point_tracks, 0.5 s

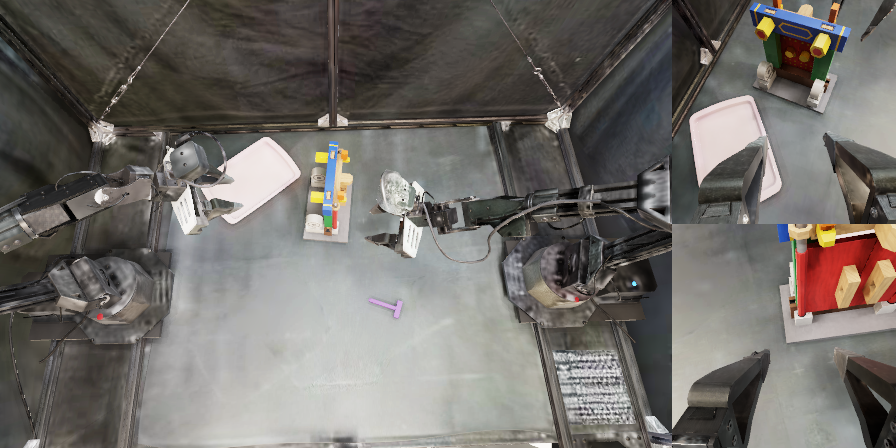R 77 1 826, -77 10 63, 21 -89 40, 54. L -195 -58 733, 71 -3 71, 36 87 -32, 50. Camera 869, 1 -35 -94
0: (423.7, 218.2, 0.750)
1: (369.1, 240.2, 0.811)
2: (375.1, 209.0, 0.840)
10: (168.7, 191.3, 0.648)
11: (238.2, 208.9, 0.722)
12: (227.8, 177.6, 0.744)

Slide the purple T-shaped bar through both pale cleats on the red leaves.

0: (420.2, 243.1, 0.726)
1: (370.9, 267.0, 0.803)
2: (381.0, 232.8, 0.836)
10: (168.7, 191.4, 0.648)
11: (238.2, 209.1, 0.722)
12: (227.8, 177.6, 0.744)
